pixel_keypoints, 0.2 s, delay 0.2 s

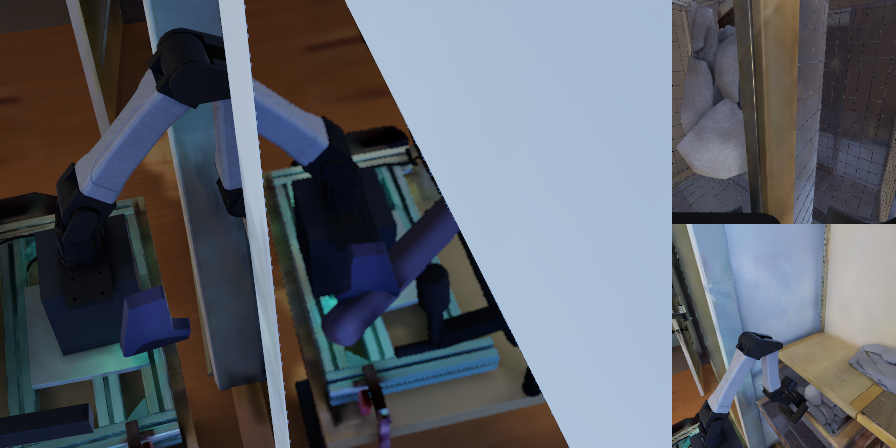R -29 23 1547, 55 45 70, -79 55 27, 73. Camera 1004, 0 -68 -73

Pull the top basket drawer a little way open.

R439447479502472480458518481
